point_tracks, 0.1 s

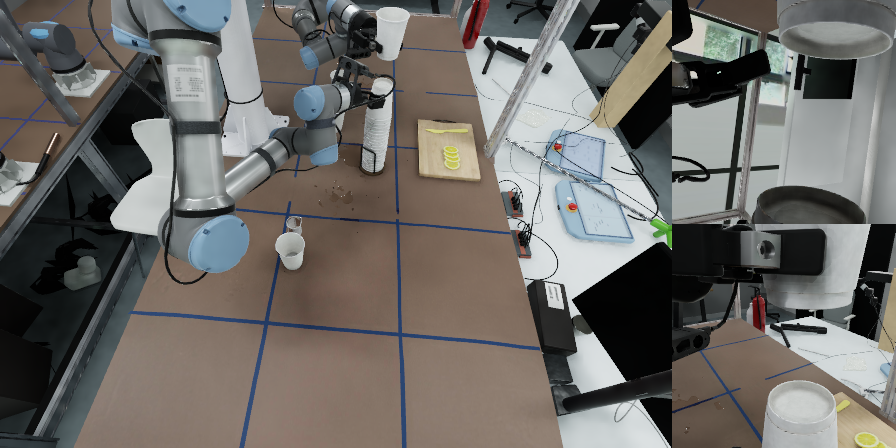R 111 -406 1055, 59 -37 72, 77 54 -35, 87. L 156 -501 980, 50 70 -51, 86 -32 40, 70. Camera 1010, 2 -57 -82
0: (350.4, 95.6, 0.968)
1: (358.3, 84.9, 1.074)
2: (386.4, 98.9, 1.036)
10: (367.8, 30.5, 1.040)
11: (403.0, 46.3, 0.997)
12: (377.8, 50.0, 0.962)

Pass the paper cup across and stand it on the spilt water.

0: (347.0, 71.8, 0.892)
1: (355.8, 62.8, 0.997)
2: (386.2, 77.1, 0.960)
10: (367.9, 30.5, 1.040)
11: (402.9, 46.4, 0.997)
12: (378.0, 50.1, 0.962)
